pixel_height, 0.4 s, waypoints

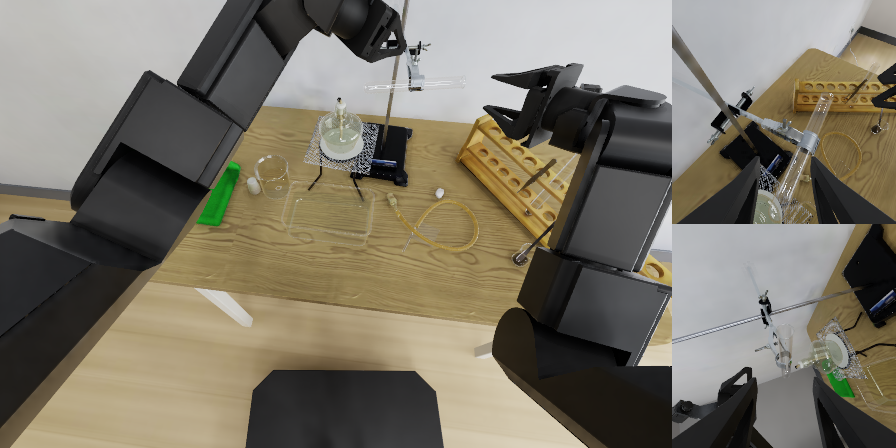R 250 300 413, -56 30 77, 4 94 -33, 43. L 86 257 482, 72 57 39, 48 0 -88, 39. Base. Camera 631, 0 86 51, 100 0 0

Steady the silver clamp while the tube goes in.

done
